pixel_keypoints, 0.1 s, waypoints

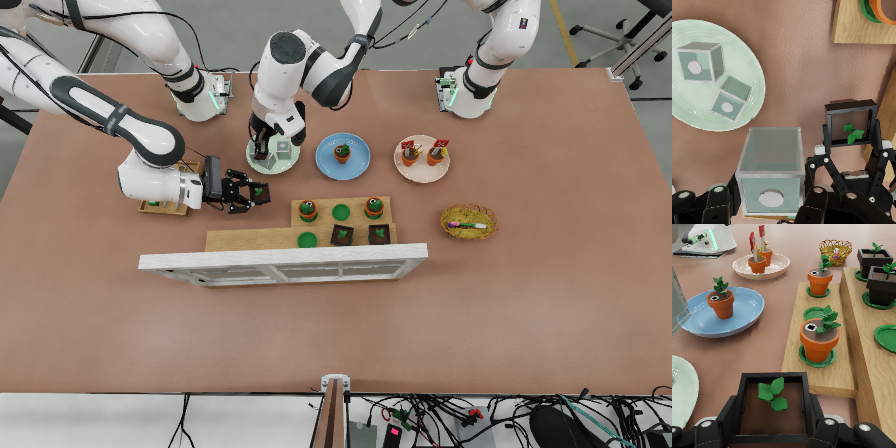R -244 -95 907, 82 3 57, 19 93 -33, 61. L -229 -218 845, -39 34 86, 6 94 -34, 49. Camera 935, -2 -33 -94

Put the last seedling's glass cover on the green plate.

R384449500422442497425469502 L431337561423385560425363552
